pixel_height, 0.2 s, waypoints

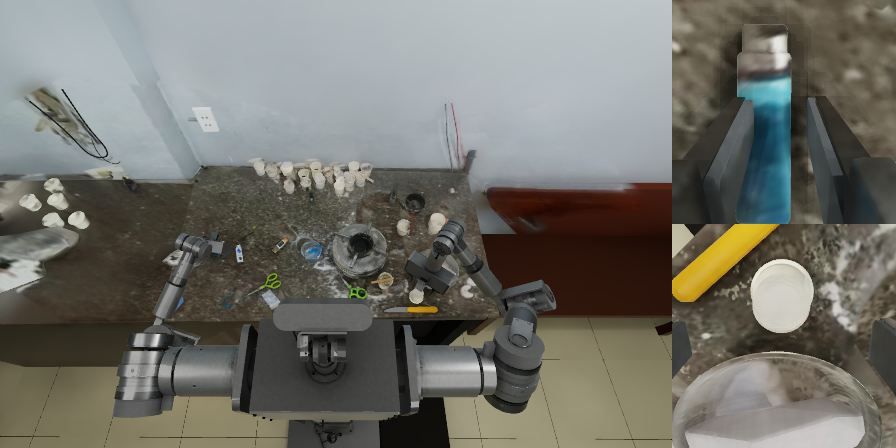R 296 1194 464, 0 100 -1, -79 0 61, 68. L -482 1290 670, 7 91 41, 98 0 -19, 20. Camera 1315, -1 86 52, 100 1 0

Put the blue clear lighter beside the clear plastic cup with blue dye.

R422286122500500500501 L219242065501500500480
